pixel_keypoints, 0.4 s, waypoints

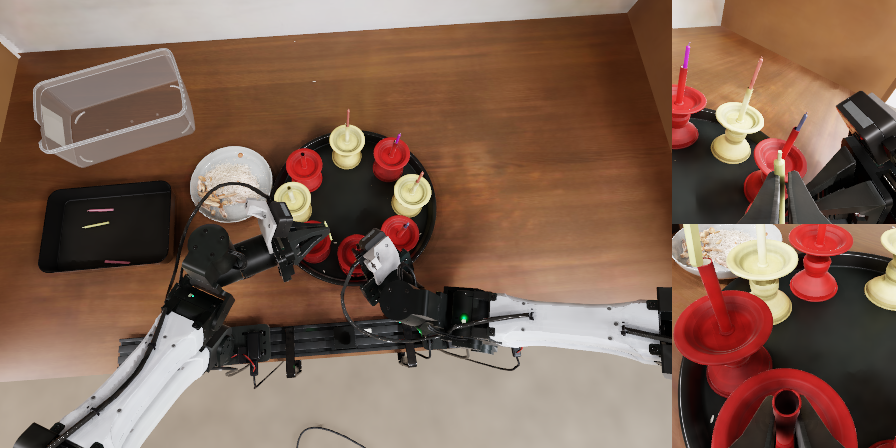R 44 52 719, -57 -52 64, 76 -62 18, 10. L -26 10 644, 91 -35 22, 41 71 -58, 3. Camera 812, -1 -29 -96

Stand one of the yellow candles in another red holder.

R567601501518548502528535500 L436555507505526503502513496
